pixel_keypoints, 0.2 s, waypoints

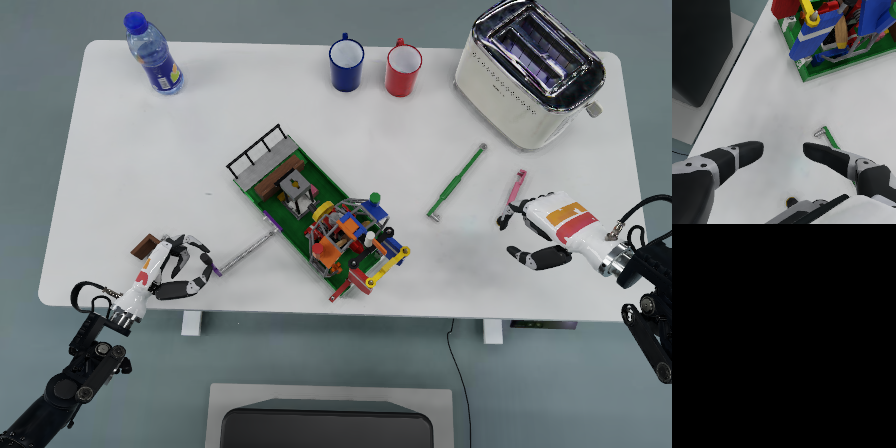R 271 22 827, -54 25 80, -34 -94 5, 28, tips -8 107 204, -9 158 208, -16 119 145, -37 123 145, -55 128 144. L -233 67 929, 99 -7 14, -10 -96 26, 31, tips -16 119 185, -11 177 185, 1 134 131, 21 141 129, 39 150 128. Camera 1023, 0 -29 -96

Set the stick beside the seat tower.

R737492500675544500662498500t500501500i500500500m500500500 L304562507373536515373581516t500500500i500500500
